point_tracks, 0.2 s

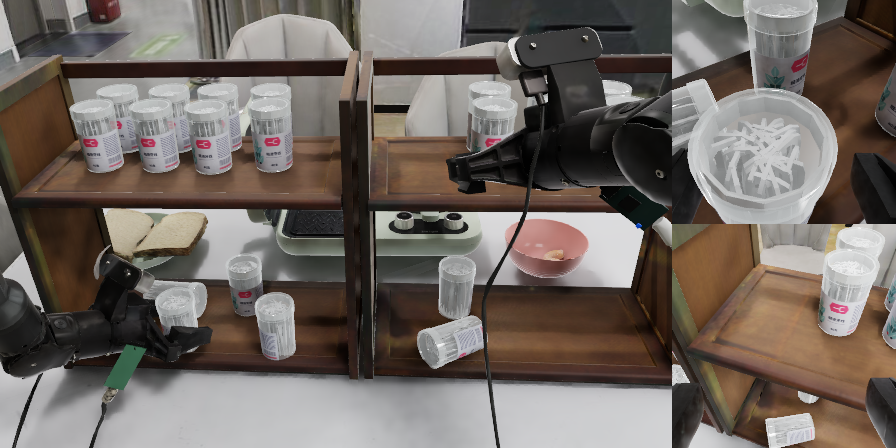R 162 -63 591, -23 -5 97, 96 -18 22, 83. L -212 135 866, 62 2 78, 74 32 -59, 70. Camera 604, -3 -86 -50
0: (587.3, 148.7, 0.474)
1: (458.2, 166.0, 0.580)
2: (556.9, 149.3, 0.602)
10: (103.3, 331.3, 0.772)
11: (202.4, 335.6, 0.839)
12: (163.9, 308.5, 0.892)

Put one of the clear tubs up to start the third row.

0: (587.3, 148.9, 0.474)
1: (457.7, 166.3, 0.580)
2: (557.2, 149.5, 0.602)
10: (100.8, 328.8, 0.773)
11: (199.6, 329.9, 0.843)
12: (159.6, 304.8, 0.895)
